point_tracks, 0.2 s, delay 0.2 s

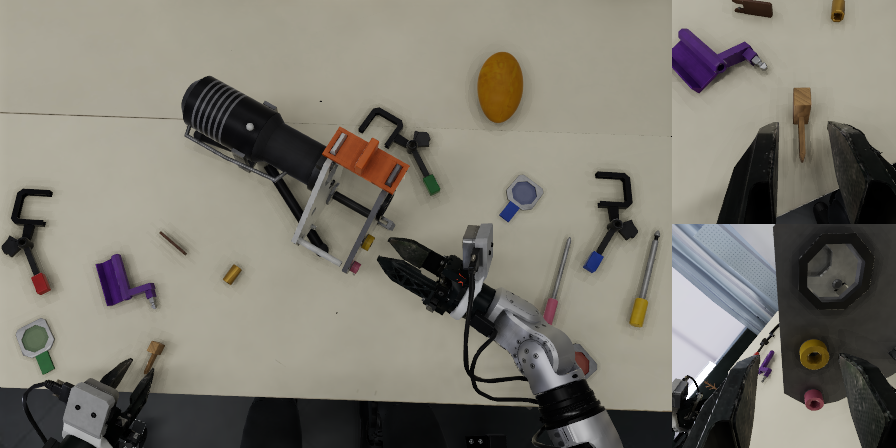R 68 35 734, -86 -50 11, 35 -42 83, 42. L -257 191 777, 34 -64 69, 92 39 -9, 26. Camera 840, 0 -25 -97
0: (478.5, 303.1, 0.721)
1: (384.3, 265.1, 0.708)
2: (398.4, 241.5, 0.760)
10: (78.6, 455.3, 0.694)
11: (153.3, 378.9, 0.775)
12: (121.9, 364.2, 0.779)

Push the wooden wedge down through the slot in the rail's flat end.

0: (478.3, 303.0, 0.721)
1: (384.1, 265.0, 0.708)
2: (398.2, 241.4, 0.760)
10: (77.2, 462.5, 0.693)
11: (152.3, 386.4, 0.776)
12: (121.2, 372.2, 0.781)
